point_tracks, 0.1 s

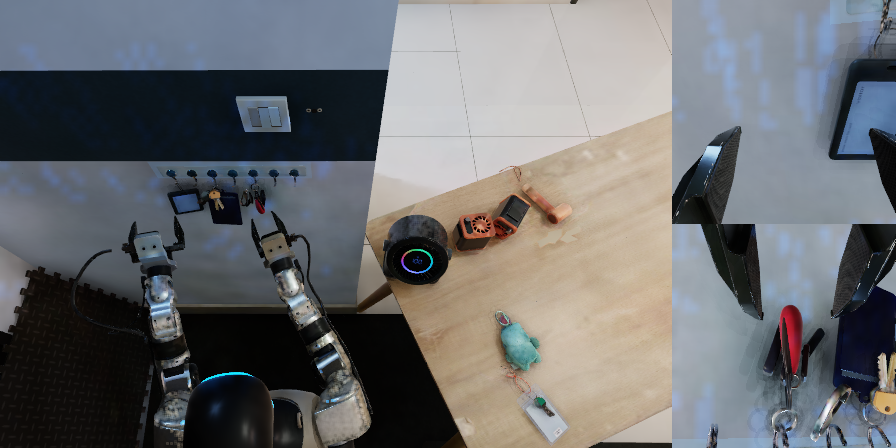R -164 -10 1033, -39 -88 26, -92 36 -17, 43. L -398 -1 1004, -22 -89 40, 97 -15 20, 80. Camera 1121, -1 -45 -89
0: (282.7, 267.7, 1.002)
1: (276.7, 214.7, 1.038)
2: (250.5, 224.6, 1.028)
10: (159.0, 274.5, 0.956)
11: (179.1, 220.3, 1.014)
12: (131.8, 226.9, 0.994)

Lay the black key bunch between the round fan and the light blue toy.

0: (281.3, 260.0, 1.011)
1: (276.0, 208.2, 1.049)
2: (250.0, 217.6, 1.039)
10: (159.1, 274.6, 0.957)
11: (179.2, 220.3, 1.014)
12: (131.9, 227.0, 0.994)
